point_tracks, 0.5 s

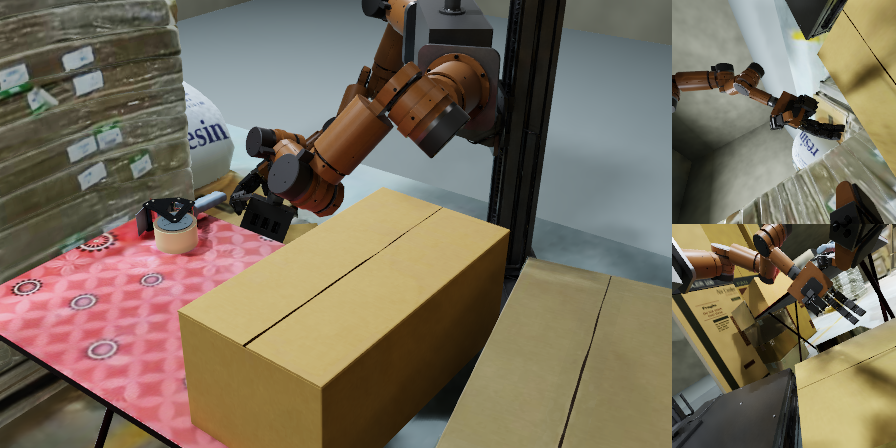R -218 -112 2489, 11 49 -86, 33 -84 -44, 150, tips -93 -45 167, -185 -207 112, -161 -230 107, -37 -90 42, -19 -109 36. L -250 -14 2234, -20 -33 92, 24 90 37, 151, tips -96 46 167, -185 209 112, -161 232 108, -37 91 42, -18 109 35. Base. Camera 946, 0 -87 -49
0: (266.7, 172.6, 2.593)
1: (260.3, 211.4, 2.527)
2: (275.7, 165.9, 2.452)
3: (-0.093, -0.045, 0.167)
4: (-0.185, -0.207, 0.112)
5: (-0.161, -0.230, 0.107)
6: (-0.037, -0.090, 0.042)
7: (-0.019, -0.109, 0.036)
10: (253.1, 233.1, 2.123)
11: (257.2, 245.4, 2.266)
12: (240.5, 191.9, 2.203)
13: (-0.096, 0.046, 0.167)
14: (-0.185, 0.209, 0.112)
15: (-0.161, 0.232, 0.108)
16: (-0.037, 0.091, 0.042)
17: (-0.018, 0.109, 0.035)
base: (0.000, 0.000, 0.000)

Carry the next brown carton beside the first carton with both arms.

0: (267.1, 176.5, 2.597)
1: (260.7, 215.3, 2.531)
2: (276.1, 170.1, 2.456)
4: (-0.186, -0.207, 0.111)
6: (-0.038, -0.091, 0.042)
7: (-0.019, -0.109, 0.035)
10: (253.6, 237.8, 2.128)
11: (257.5, 249.9, 2.270)
12: (240.7, 196.6, 2.207)
14: (-0.185, 0.209, 0.111)
